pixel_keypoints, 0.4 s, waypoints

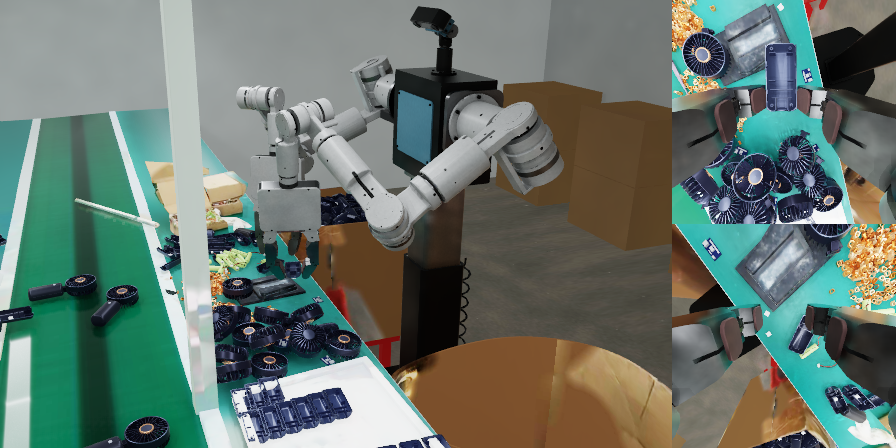R -171 78 2094, -1 98 21, -97 -6 24, 76. L -114 134 1884, 0 82 57, 100 -1 2, 42. Camera 879, 0 -94 -34

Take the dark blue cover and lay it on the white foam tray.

R430484520442547515417535532 L464533426477592426455591428
